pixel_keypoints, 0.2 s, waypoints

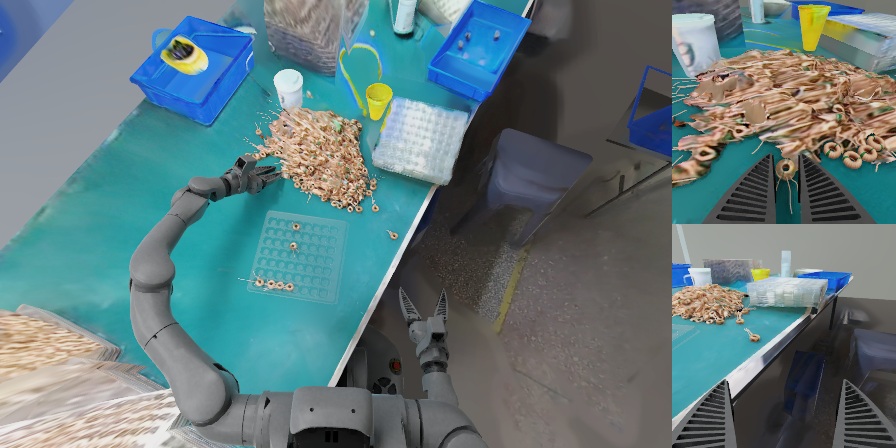R 266 210 1109, 4 -68 73, 100 3 -2, 119. L -222 -190 1315, 53 -29 79, 75 60 -28, 27. Camera 1143, 1 -42 -91

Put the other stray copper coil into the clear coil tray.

L418432504446429502435417505
